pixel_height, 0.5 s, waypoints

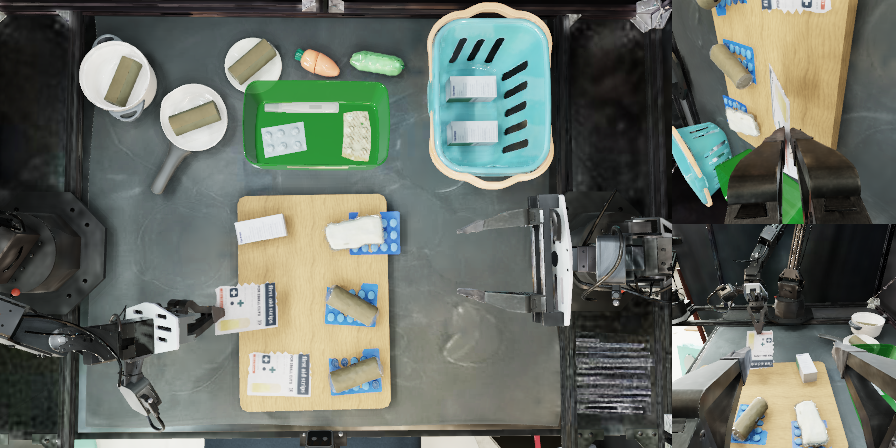R 164 575 -23, -100 0 -3, -3 -1 100, 63. L -164 745 -106, 71 71 3, -71 71 -1, 1. Camera 868, 2 100 4, 100 -2 0

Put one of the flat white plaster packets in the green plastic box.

R467261292 L218313128499500499499
